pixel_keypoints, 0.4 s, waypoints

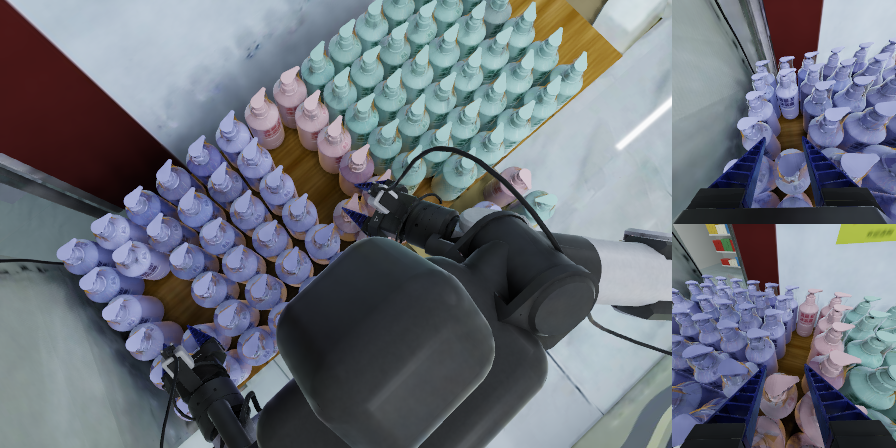R 34 -55 1009, -79 -33 52, 46 -87 15, 55. L -317 229 960, -60 -54 59, 77 -60 24, 55. Camera 1230, 0 -17 -99

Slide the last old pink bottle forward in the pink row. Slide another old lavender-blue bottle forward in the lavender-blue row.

R502411505454407522477364521 L307633509316563527282600535
